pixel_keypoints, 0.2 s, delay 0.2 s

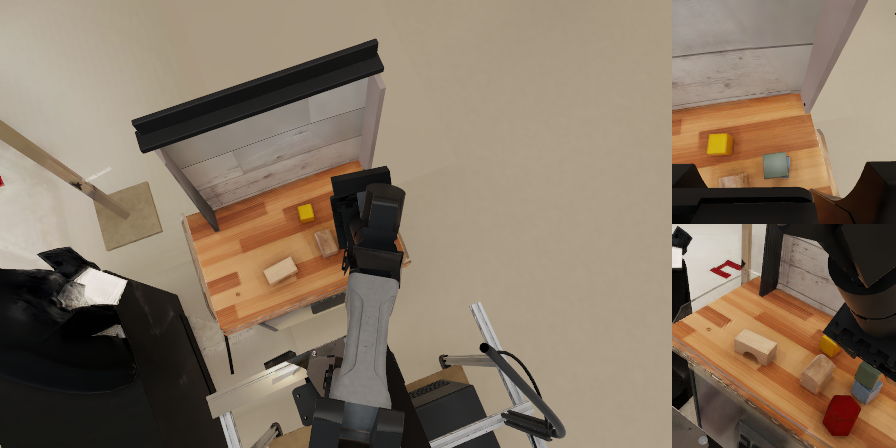R 48 2 915, -12 -42 90, 98 -20 3, 52. Camera 975, 0 -27 -96

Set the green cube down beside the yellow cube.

R537545502502511501541495505
